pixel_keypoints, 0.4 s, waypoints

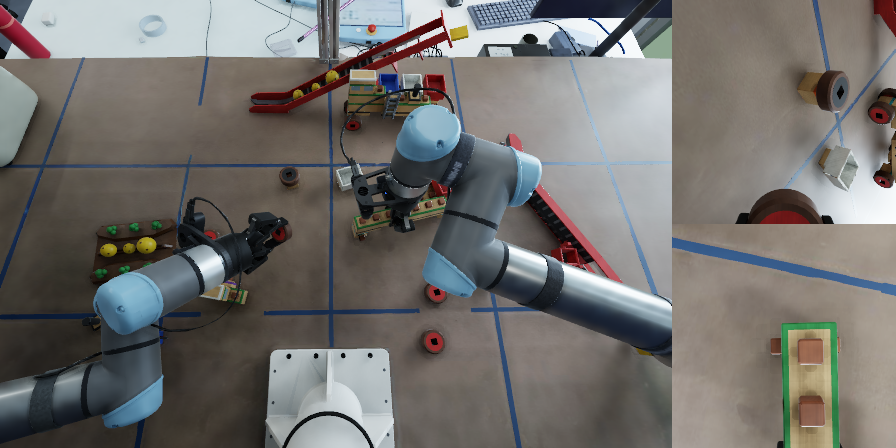R 131 -17 665, 1 35 94, -24 -91 34, 32. L -125 16 621, 50 -30 81, 33 -80 -50, 52. Camera 699, 1 -32 -95

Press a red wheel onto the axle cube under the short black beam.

R565453501555493509553481493 L402542500446503517442519484
